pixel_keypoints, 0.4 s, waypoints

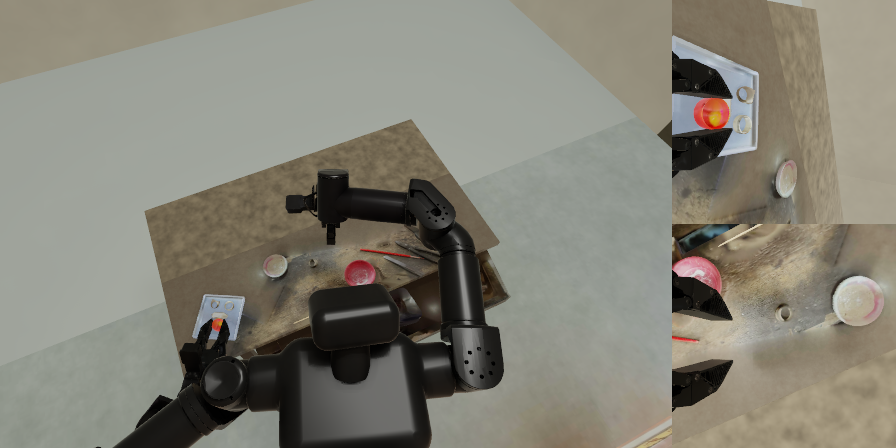R -15 35 1285, 0 49 87, 2 -87 49, 45. L -362 307 1224, 3 -58 82, 100 3 -2, 34. Camera 1254, -1 -49 -87

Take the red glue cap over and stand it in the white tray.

R495487500495531499496500502 L370701509384652508378651507
